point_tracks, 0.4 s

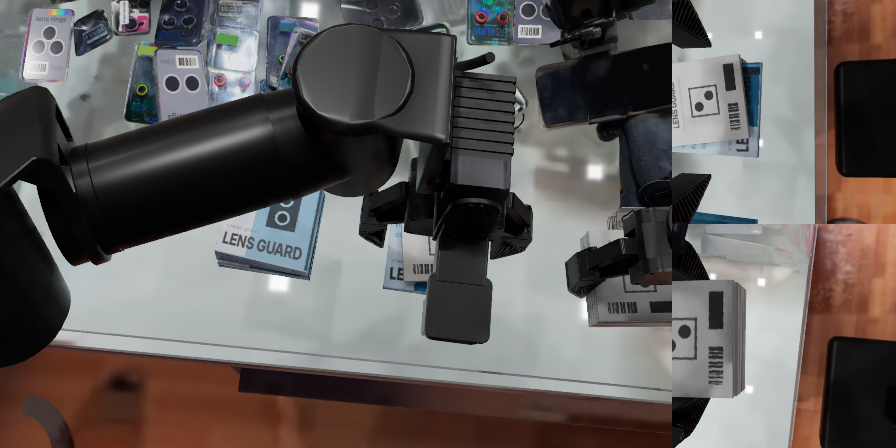R 284 60 759, 0 30 95, -100 2 0, 84. L 99 21 771, 0 30 95, -99 -10 4, 103. Camera 792, 0 -30 -95
0: (674.3, 252.4, 0.645)
1: (676.6, 283.6, 0.759)
2: (570.9, 285.4, 0.759)
10: (452.3, 206.2, 0.656)
11: (374.3, 238.3, 0.773)
12: (497.0, 251.3, 0.769)

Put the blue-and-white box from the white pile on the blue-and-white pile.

0: (674.3, 252.5, 0.645)
1: (674.8, 283.6, 0.759)
2: (572.4, 285.5, 0.759)
10: (455.9, 207.8, 0.677)
11: (379.5, 238.2, 0.794)
12: (499.0, 252.1, 0.789)
